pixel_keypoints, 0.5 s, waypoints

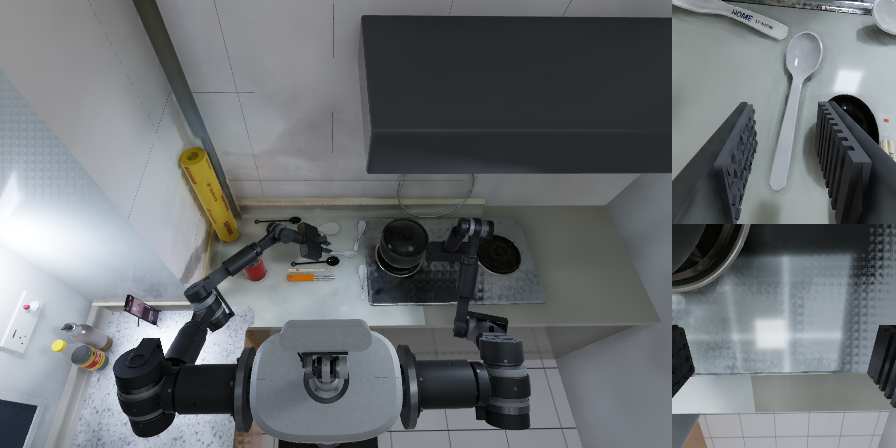R 400 155 1436, -1 52 85, 100 1 1, 80. L -34 99 1560, 69 28 67, 17 84 -51, 28. Camera 1444, 2 -52 -85

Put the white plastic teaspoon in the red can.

R612539501590561500616561500 L470529518492544519490533515
